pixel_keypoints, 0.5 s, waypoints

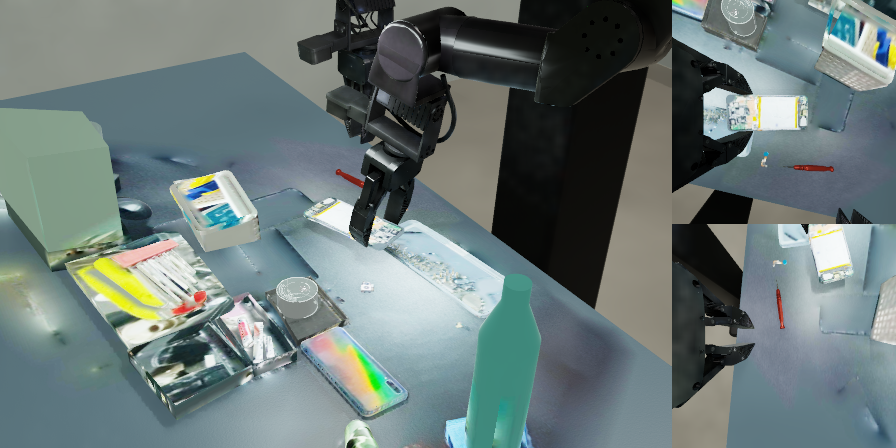R 46 -168 1508, -1 84 54, -59 -44 68, 27. L 63 11 1284, -15 75 65, 66 -41 63, 71. Camera 733, 1 -84 -54

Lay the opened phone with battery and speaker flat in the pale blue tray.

R526274500532371501518359499 L632460442624542436601560458
